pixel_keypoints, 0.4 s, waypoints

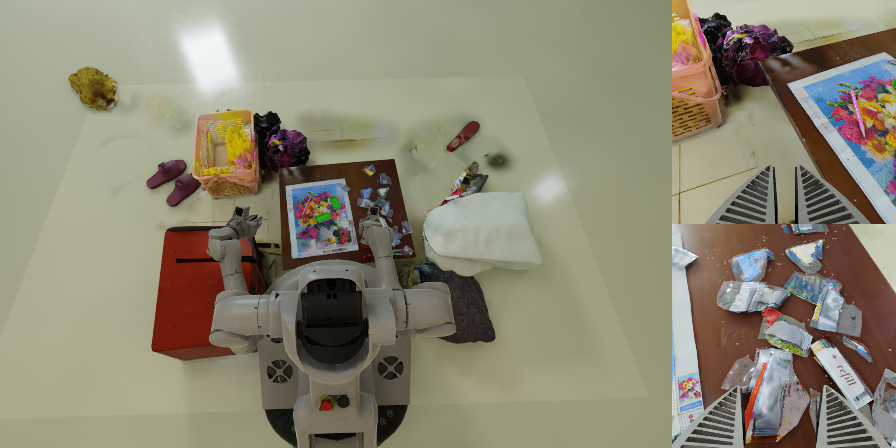R 161 11 1635, 9 -6 99, 99 14 -8, 69. L -336 -26 1537, 20 -26 94, 96 25 -14, 17. Camera 1484, 0 -46 -89

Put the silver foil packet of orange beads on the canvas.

R535504506526500505542505506 L411502500428494499418489501
